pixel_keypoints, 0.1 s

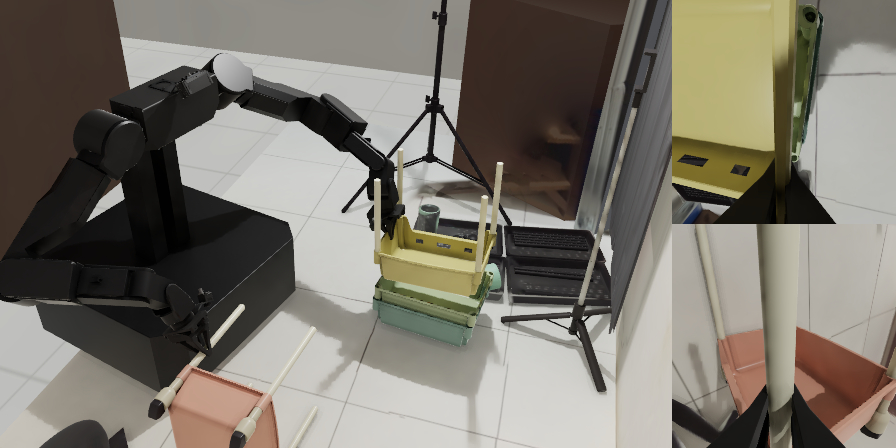R -303 297 1527, 49 81 32, 78 -24 -58, 14. L 165 35 1973, 21 86 46, -90 -2 44, 2. Base. Camera 1403, 0 -83 -56

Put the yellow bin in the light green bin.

R341633498367693496373692501 L546469501552520500556520502 B500500500
